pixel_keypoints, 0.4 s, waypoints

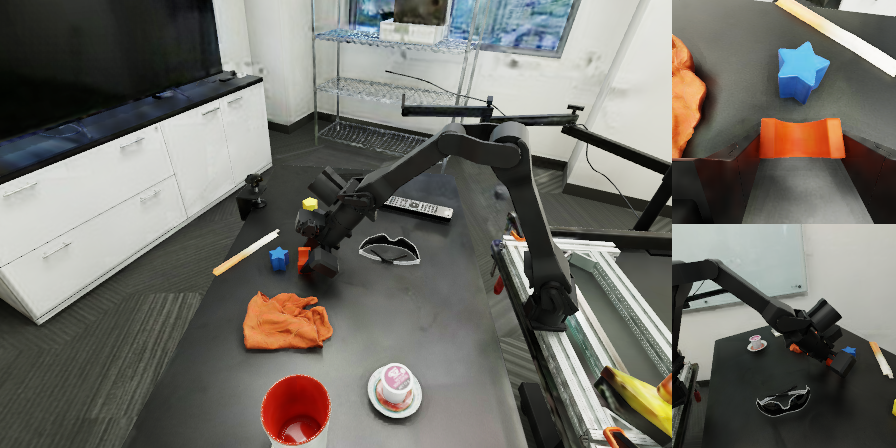R -72 84 819, -62 64 45, -6 -61 79, 56. Camera 581, 0 -79 -61

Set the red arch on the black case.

R501461438467532445467503440
